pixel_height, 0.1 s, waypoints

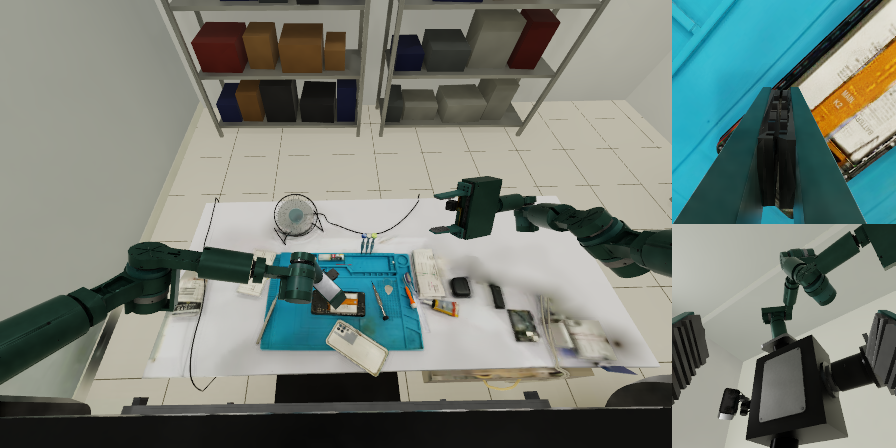R 246 544 392, -93 -20 -30, 1 83 -56, 80. L -31 810 296, 14 98 13, 70 -1 -72, 3. Base. Camera 847, 0 83 56, 100 1 0

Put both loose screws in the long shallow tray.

R439214304502501500500 L317276038501494500497 B500500500
